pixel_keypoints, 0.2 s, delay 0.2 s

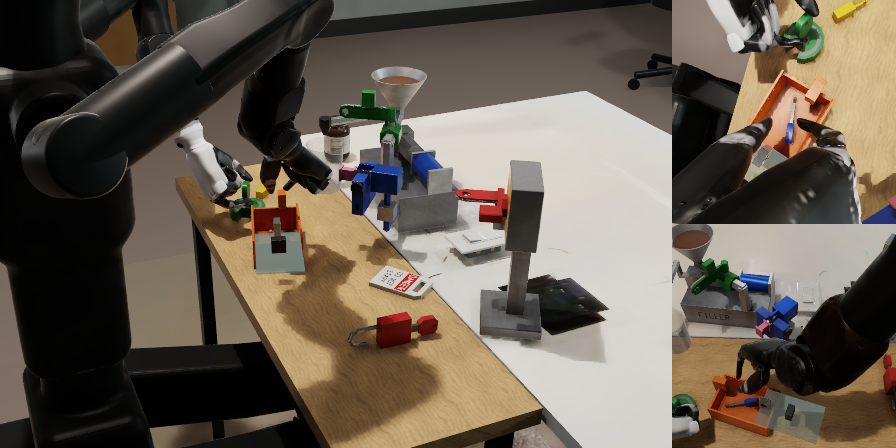R -99 -60 1466, -38 60 70, 78 -19 59, 24, tips 15 89 169, 14 130 189, 6 91 124, -9 97 116, -31 110 118. L -163 -63 1602, 78 22 58, -6 96 -28, 32, tips -12 94 163, -12 149 170, -3 111 116, 11 112 111, 34 113 109. Camera 768, 0 -88 -48

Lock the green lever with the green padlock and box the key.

R468379497419455487461443506t501493502i501511501 L355417497412449499413433494i500500500
